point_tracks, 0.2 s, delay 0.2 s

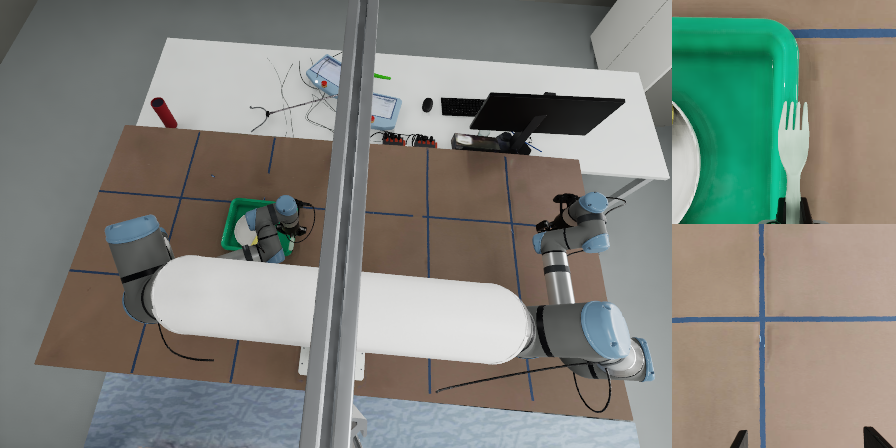R 878 37 1515, 5 36 93, 100 5 -7, 87. L -192 50 1647, -2 39 92, 99 12 -3, 14. Camera 1610, 1 -39 -92
0: (565.0, 222.5, 1.403)
1: (536.1, 232.4, 1.519)
2: (563.1, 233.8, 1.511)
10: (290.4, 224.8, 1.536)
11: (296.7, 235.6, 1.647)
12: (289.3, 234.7, 1.648)

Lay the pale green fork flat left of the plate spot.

10: (309.1, 231.8, 1.518)
11: (312.8, 241.9, 1.629)
12: (308.3, 241.6, 1.629)
